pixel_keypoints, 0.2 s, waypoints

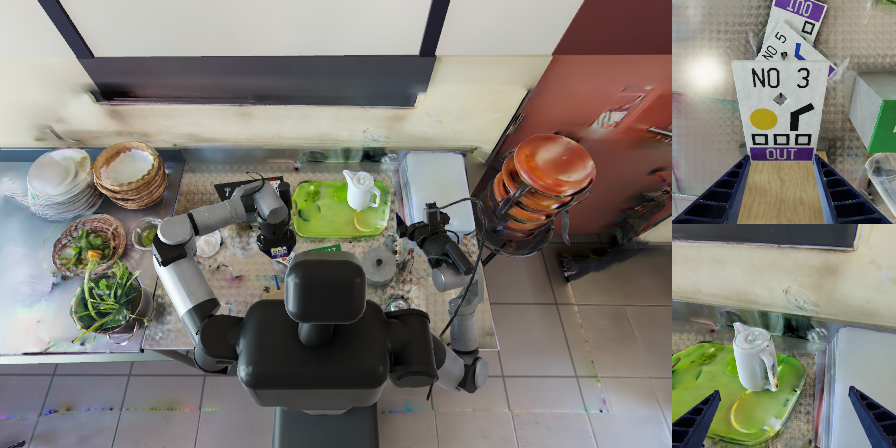R 245 -46 1204, -31 -69 66, 95 -27 16, 103. L -190 105 1277, 0 57 82, 98 -15 11, 53. Camera 1309, 2 -47 -88

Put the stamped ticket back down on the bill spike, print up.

L440518505454545504436549505
